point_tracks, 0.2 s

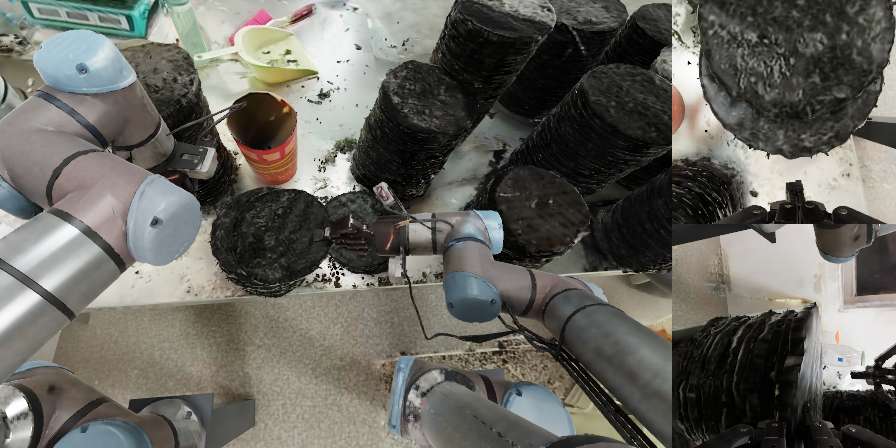R -29 26 649, -95 4 32, -30 -46 -84, 14. L -269 -30 605, -4 44 90, -14 89 -44, 0. Camera 749, 4 -44 -90
0: (380.9, 235.7, 0.610)
1: (324.4, 240.7, 0.663)
2: (318.5, 233.4, 0.634)
10: (163.7, 170.2, 0.497)
11: (190.3, 212.6, 0.601)
12: (193.8, 203.4, 0.609)

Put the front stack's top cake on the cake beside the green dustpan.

0: (382.1, 231.4, 0.593)
1: (322.7, 235.3, 0.640)
2: (319.2, 230.9, 0.623)
10: (163.6, 170.2, 0.497)
11: (190.3, 212.6, 0.600)
12: (193.9, 203.3, 0.609)
